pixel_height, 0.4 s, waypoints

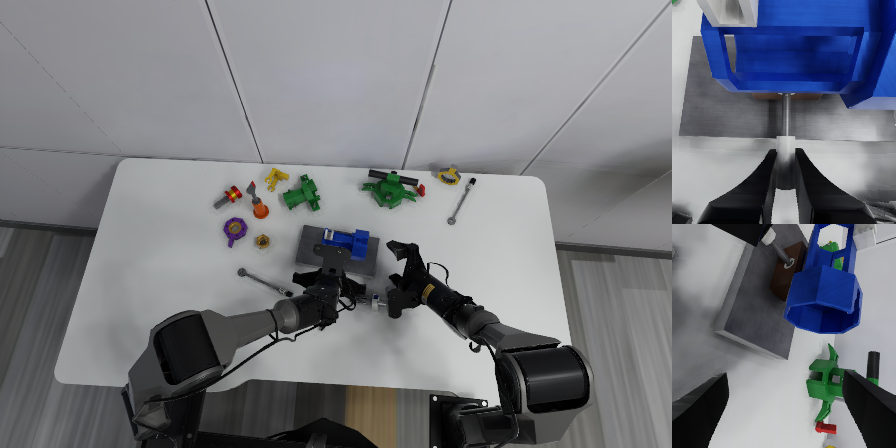R 129 876 264, -47 58 66, -11 -79 61, 88. L -14 913 243, 8 87 49, 98 1 -18, 14. Camera 958, -1 92 38, 100 1 0

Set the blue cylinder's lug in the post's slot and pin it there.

R393262082500500500501 L333270046500501499486
